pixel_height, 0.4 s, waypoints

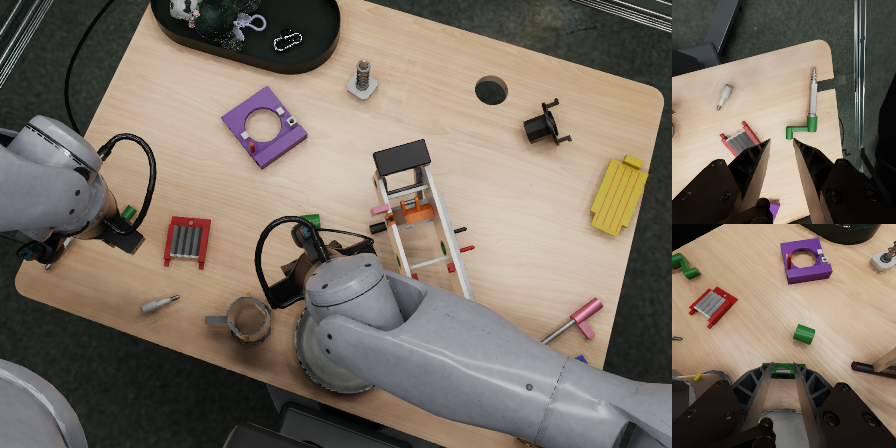R -39 890 219, -23 87 43, 89 1 45, 23. L -287 842 257, -6 99 12, -82 -11 56, 26. Camera 937, 0 96 29, 100 0 0

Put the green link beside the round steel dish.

R306255050501501501477 L081218079500499500500
